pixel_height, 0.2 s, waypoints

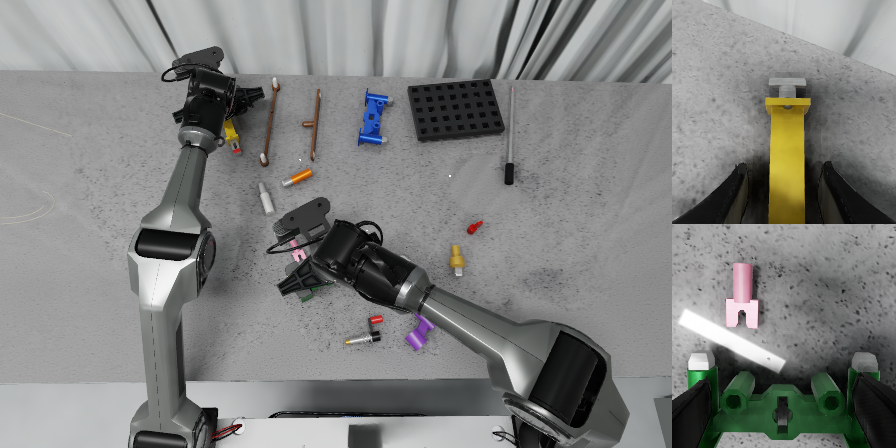R -19 703 205, -14 96 23, 86 0 50, 77. L -231 726 545, -22 80 55, 93 0 37, 39. Camera 740, 0 93 37, 100 0 0

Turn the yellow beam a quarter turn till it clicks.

R325266036499500500499 L220106016500500500499
